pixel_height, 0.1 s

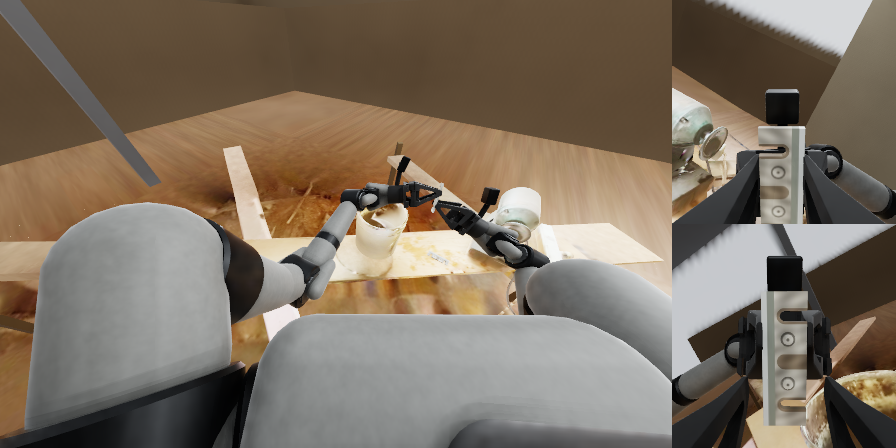R 301 359 423, -84 -29 47, 32 44 84, 49. L 291 327 442, 95 -23 -22, -31 -44 -84, 27. Base. Camera 679, 0 72 69, 100 0 0

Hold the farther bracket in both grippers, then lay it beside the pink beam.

R438205321500500500501 L436193351500501500473 B500500500
